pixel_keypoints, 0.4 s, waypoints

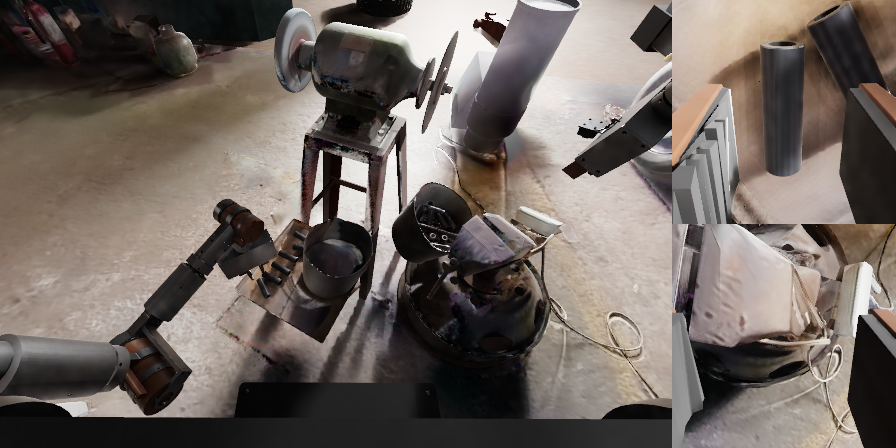R 445 -111 527, 1 31 95, 77 -61 19, 39. L -235 141 856, 1 59 81, 86 -41 30, 27. Base. Camera 856, -1 -59 -81

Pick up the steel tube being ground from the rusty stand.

R811345500735422501753396499 L420570524437590524420604521 B500500500
